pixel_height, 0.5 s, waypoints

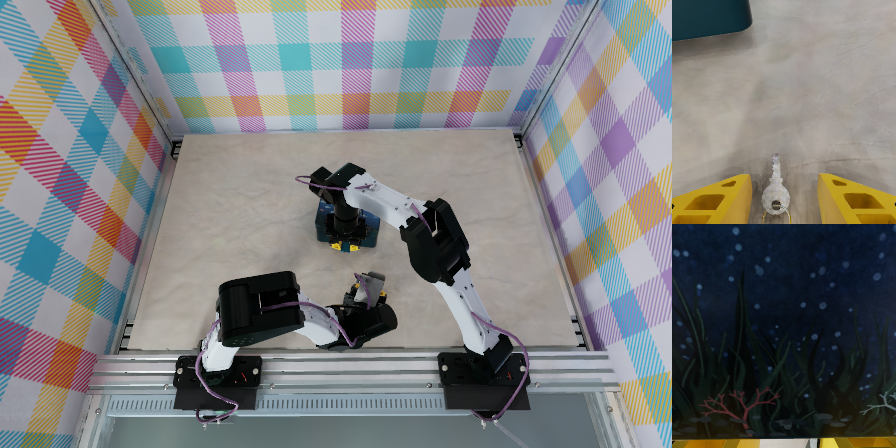R 3 903 467, -1 99 -14, 99 -1 -13, 24. L 66 954 361, 29 55 79, 94 0 -34, 34. Camera 966, -2 86 51, 100 3 0

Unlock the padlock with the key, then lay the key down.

R346246063500500500484 L369292011500500501491
